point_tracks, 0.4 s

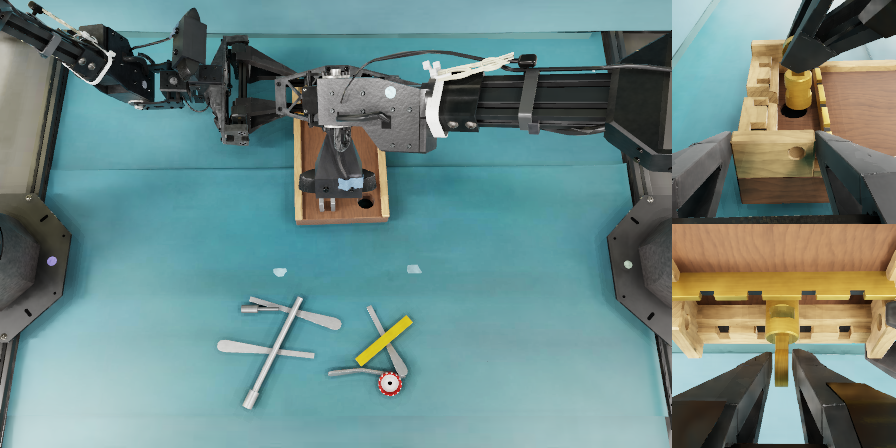R 2 -184 688, 0 -30 95, -100 1 0, 7. L -65 -192 717, 99 -1 14, 5 96 -28, 45. Camera 685, 0 -28 -96
0: (337.9, 95.7, 0.574)
1: (347.4, 91.2, 0.688)
2: (328.0, 91.4, 0.689)
10: (205.6, 88.3, 0.700)
11: (291.6, 111.1, 0.708)
12: (290.7, 71.4, 0.726)

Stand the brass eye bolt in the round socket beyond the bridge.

0: (339.7, 96.4, 0.578)
1: (345.1, 90.9, 0.692)
2: (330.7, 91.4, 0.692)
10: (205.4, 88.3, 0.700)
11: (291.1, 97.2, 0.714)
12: (290.8, 84.9, 0.719)
